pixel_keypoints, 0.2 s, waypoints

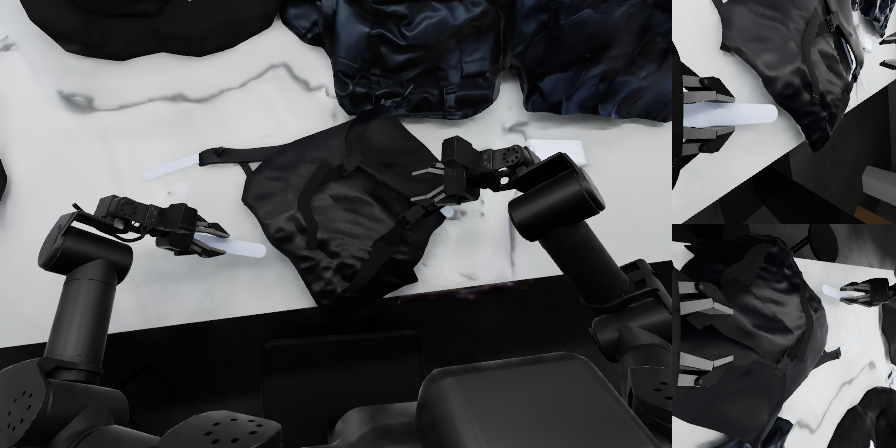R 172 -75 847, -69 12 71, 10 -96 25, 50. L -248 41 866, 64 30 71, -15 95 -26, 29. Camera 955, 10 -24 -97

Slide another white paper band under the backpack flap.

R633426500579471499580419501 L314497418370538429375507427
